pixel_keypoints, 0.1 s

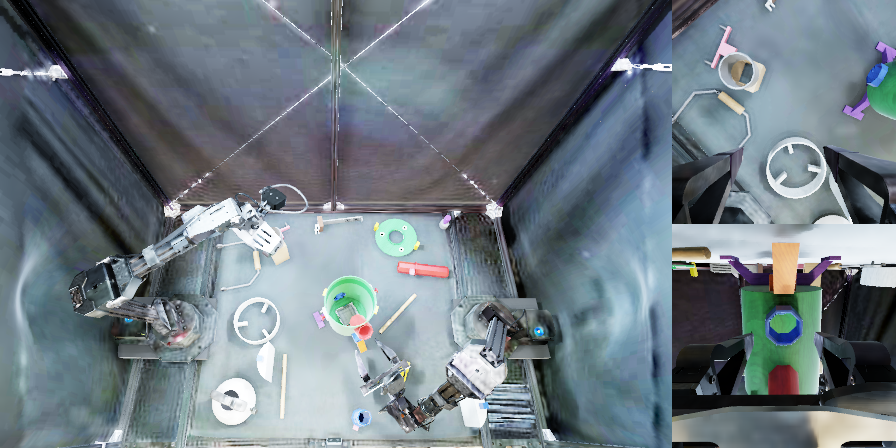R 91 361 1100, -49 -78 39, -87 43 -23, 59. L -191 53 1001, 14 35 93, 79 52 -32, 62. Camera 1228, 1 -45 -89

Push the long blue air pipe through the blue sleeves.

R558742495547673499522697496 L417524496445561494422531499
